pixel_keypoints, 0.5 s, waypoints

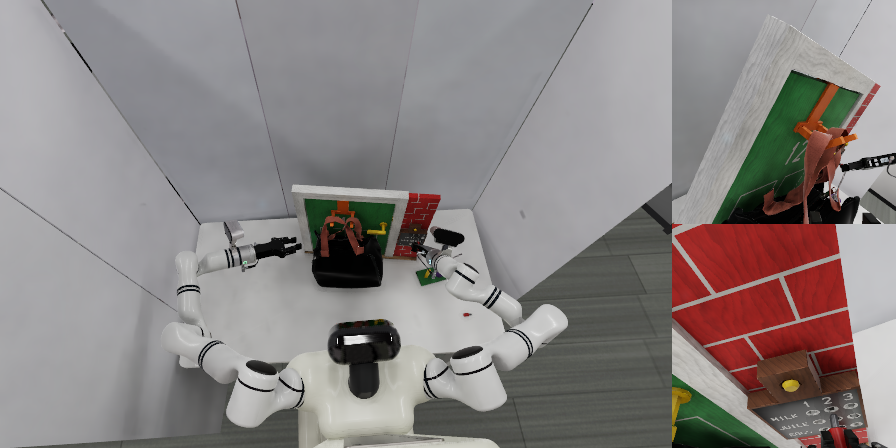R 289 76 1280, -16 -21 96, 95 22 20, 12. L -133 63 1167, 88 -19 43, 47 43 -77, 36. Camera 1371, -2 -49 -87

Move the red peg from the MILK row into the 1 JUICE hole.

R592554512576536511580538510 L422542500
